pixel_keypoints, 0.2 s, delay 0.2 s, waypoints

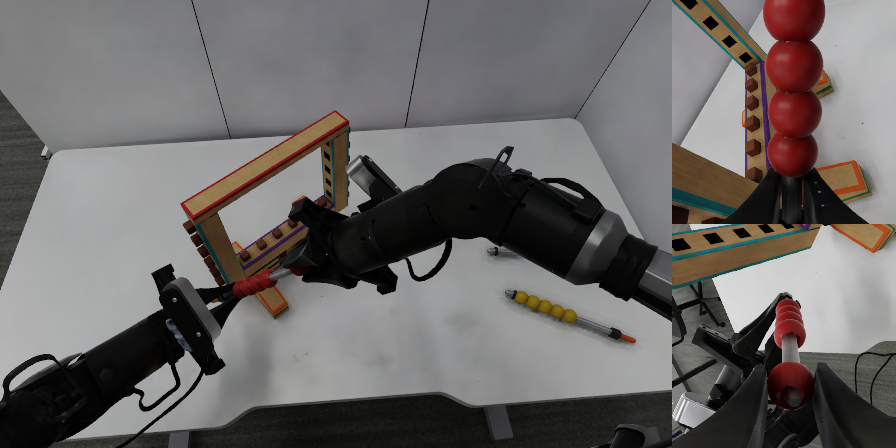R -37 46 489, -69 31 66, 68 60 43, 23. L -144 96 582, 53 -32 78, 45 89 6, 10. Camera 704, -1 -54 -84

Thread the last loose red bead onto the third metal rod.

R543517512460557520472571500 L319675500399615499392595501
